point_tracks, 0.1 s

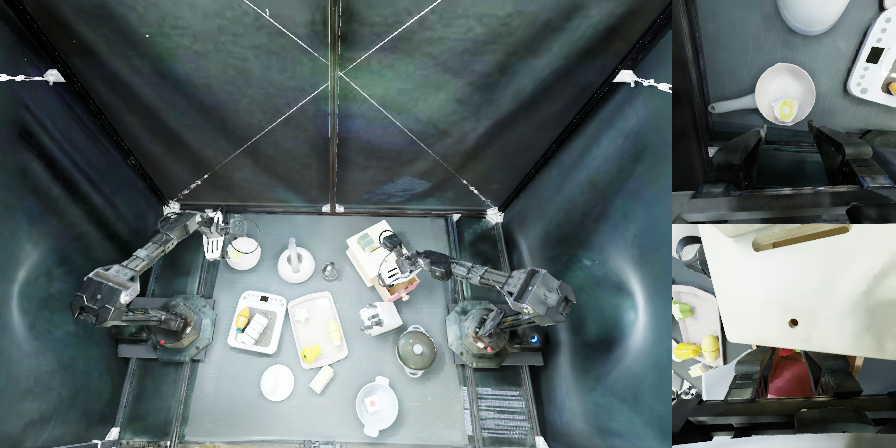R 164 183 1222, -38 36 85, 82 -29 49, 31. L -355 76 1232, 22 42 88, 11 89 -45, 61. Camera 1237, 1 -44 -90
0: (406.5, 270.9, 1.120)
1: (380.5, 283.4, 1.209)
2: (392.5, 277.6, 1.234)
10: (208.3, 232.4, 1.127)
11: (226.9, 258.7, 1.214)
12: (227.6, 236.0, 1.250)

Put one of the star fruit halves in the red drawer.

0: (410.6, 268.3, 1.102)
1: (384.1, 281.5, 1.191)
2: (396.4, 275.3, 1.217)
